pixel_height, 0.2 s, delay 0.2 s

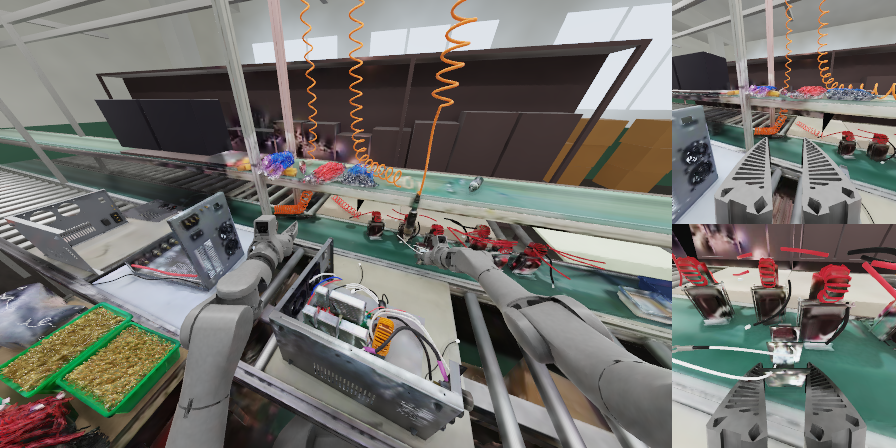R 456 674 724, 7 66 75, 99 1 -11, 75. L -175 364 553, 1 18 98, 100 0 -1, 59. Base. Camera 717, 0 55 84, 100 0 0

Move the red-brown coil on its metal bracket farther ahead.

R423257039500500500459 L286225353500500500501 B500500500
